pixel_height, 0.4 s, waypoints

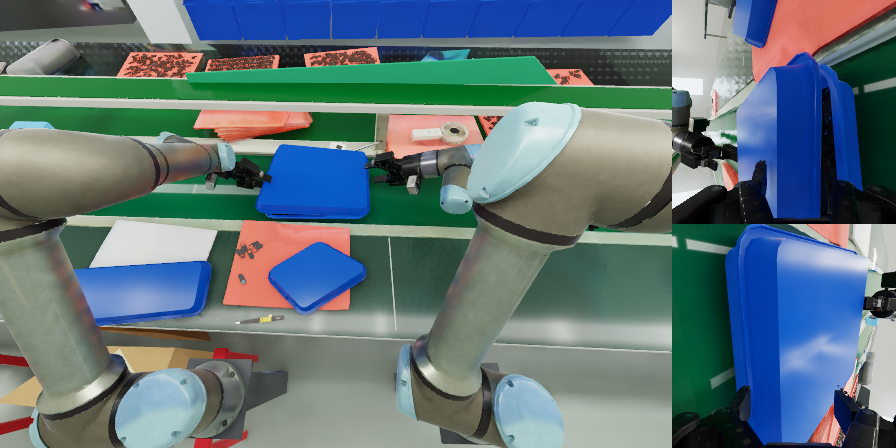R 104 696 565, -84 48 25, -49 -87 5, 70. L -240 703 534, 90 40 -17, -40 92 6, 45. Camera 754, -2 88 47, 100 2 0

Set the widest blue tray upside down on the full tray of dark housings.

R375171081500500500503 L267182051500500500511
